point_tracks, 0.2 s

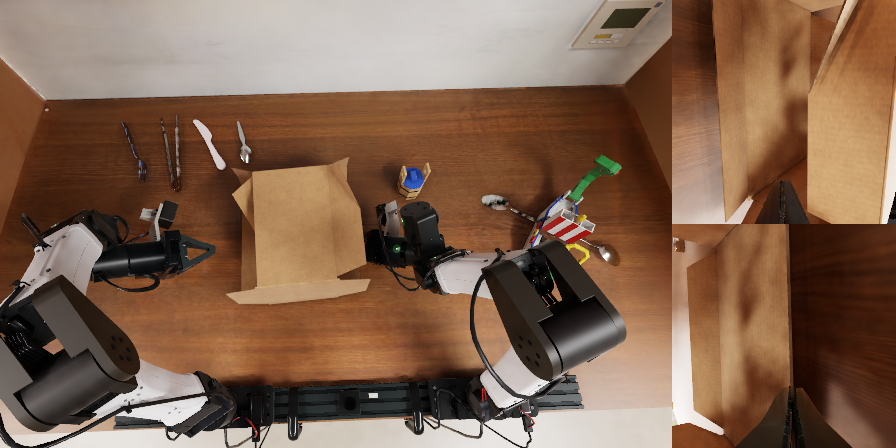R 36 48 799, -79 -5 61, 58 24 78, 3. L -247 52 703, 77 -7 63, 57 -35 -74, 0. Camera 793, 0 -36 -93
0: (400.7, 250.7, 0.725)
1: (349.2, 244.5, 0.790)
2: (354.9, 246.4, 0.807)
10: (141.0, 258.3, 0.627)
11: (211.0, 248.8, 0.696)
12: (207.8, 251.9, 0.711)

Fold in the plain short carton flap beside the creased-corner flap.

0: (400.8, 250.8, 0.725)
1: (349.6, 244.7, 0.791)
2: (354.5, 246.4, 0.806)
10: (150.7, 276.8, 0.622)
11: (220.2, 265.0, 0.691)
12: (216.7, 267.8, 0.706)
